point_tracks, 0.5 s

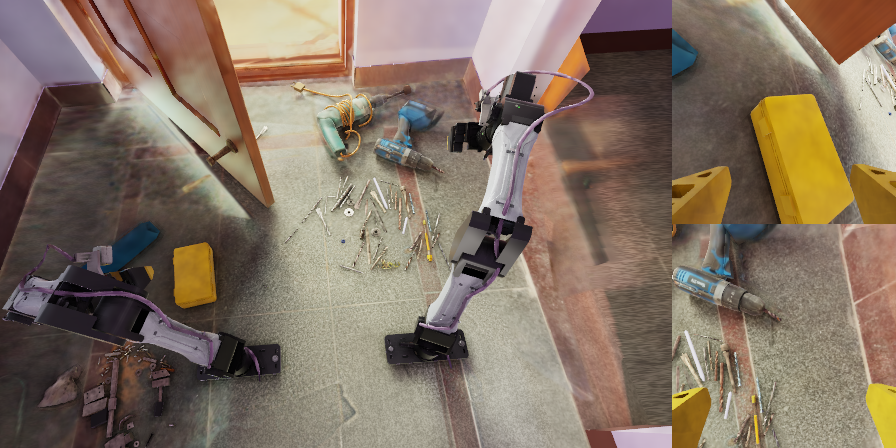R 342 -192 893, 3 -2 100, 100 6 -3, 94. L -477 119 892, 46 -37 80, 82 -17 -55, 70. Camera 964, -1 -47 -88
0: (496.2, 134.3, 0.773)
1: (452.7, 144.1, 0.895)
2: (500.0, 146.7, 0.891)
10: (90.8, 299.2, 0.796)
11: (150.1, 270.8, 0.867)
12: (130.8, 274.4, 0.917)

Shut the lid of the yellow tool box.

0: (496.0, 134.3, 0.773)
1: (452.6, 144.1, 0.895)
2: (500.0, 146.7, 0.891)
10: (90.5, 298.9, 0.786)
11: (149.5, 268.1, 0.853)
12: (131.4, 272.3, 0.905)
